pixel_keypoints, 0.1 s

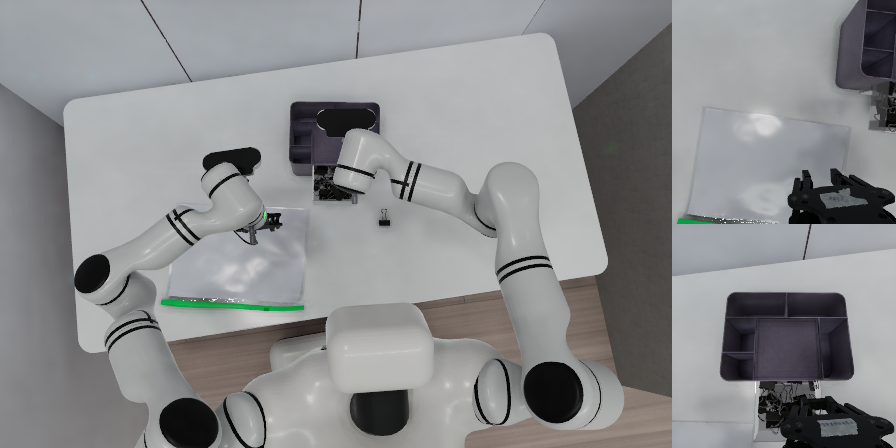R 31 -103 1091, 0 -5 100, 100 -2 0, 24. L -151 7 1075, 0 18 98, 99 -14 3, 30. Camera 1183, 0 -17 -98

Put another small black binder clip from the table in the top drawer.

R508415513499417511514416511 L418488500437503500416508500
